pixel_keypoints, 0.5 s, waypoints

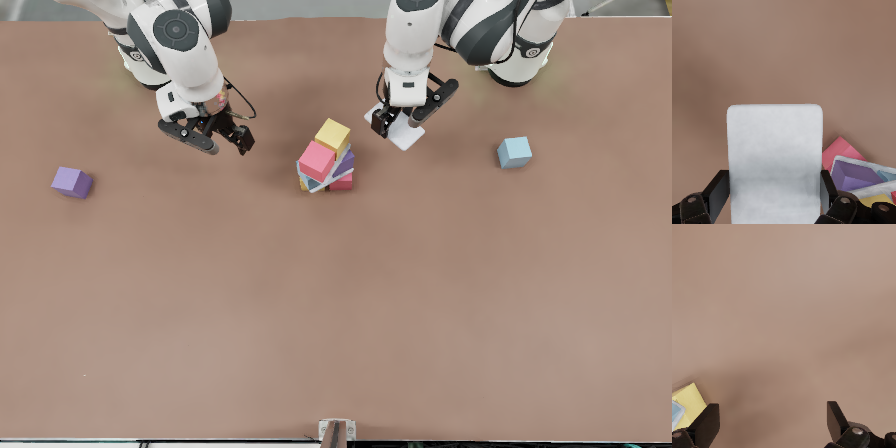R -253 -186 982, -1 33 94, -91 -40 13, 86. L 133 -229 968, 2 35 94, -72 66 -23, 73. Camera 1053, -2 -33 -94

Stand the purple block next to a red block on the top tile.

R310349530352400528315381527 L504312467494364482516358462
